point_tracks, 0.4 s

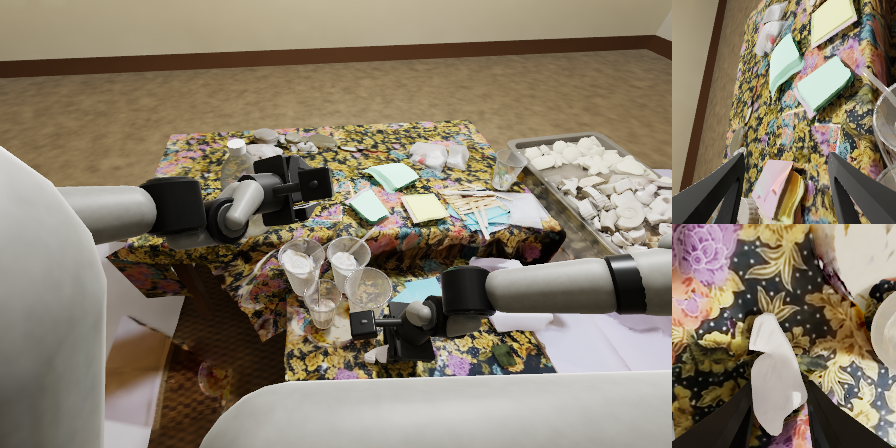R 103 240 627, -28 68 68, -6 -72 69, 33. L -42 -63 567, 59 -17 79, 15 98 10, 53. Base. Camera 631, 1 -69 -72
0: (419.2, 320.6, 0.545)
1: (393.2, 365.1, 0.609)
2: (388.2, 337.5, 0.645)
10: (256.6, 194.1, 0.472)
11: (314.8, 208.5, 0.570)
12: (308.1, 165.9, 0.563)
base: (0.000, 0.000, 0.000)

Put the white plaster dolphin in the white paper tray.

0: (419.0, 320.6, 0.543)
1: (392.4, 363.4, 0.609)
2: (388.0, 339.1, 0.641)
10: (256.6, 194.0, 0.472)
11: (314.8, 208.8, 0.570)
12: (308.0, 165.5, 0.563)
